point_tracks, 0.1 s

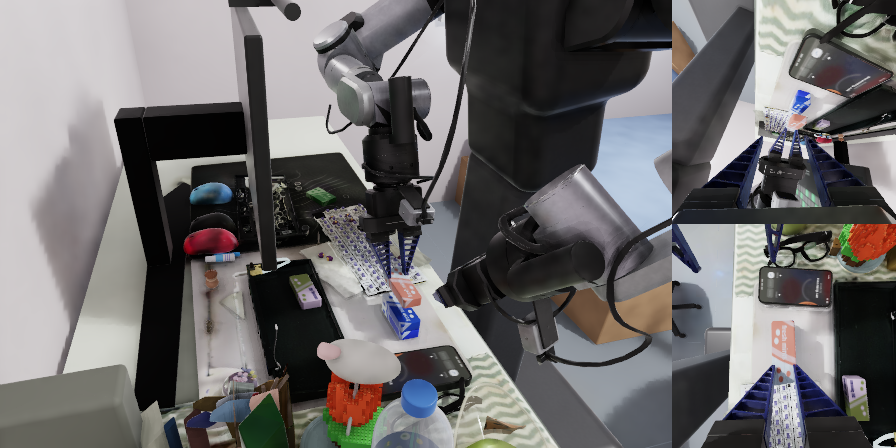R 104 84 823, 12 98 15, -95 15 -26, 27. L 175 93 715, -23 33 91, -85 39 -35, 62. Camera 574, 1 -86 -51
0: (390.0, 203.7, 0.805)
1: (409.8, 271.3, 0.829)
2: (384.4, 276.2, 0.817)
10: (498.2, 266.3, 0.605)
11: (433.0, 299.6, 0.700)
12: (475.6, 274.9, 0.729)

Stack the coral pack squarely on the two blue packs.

0: (390.5, 207.3, 0.803)
1: (403.2, 276.3, 0.823)
2: (392.3, 278.5, 0.818)
10: (499.4, 265.9, 0.604)
11: (434.1, 298.9, 0.700)
12: (477.1, 274.2, 0.729)
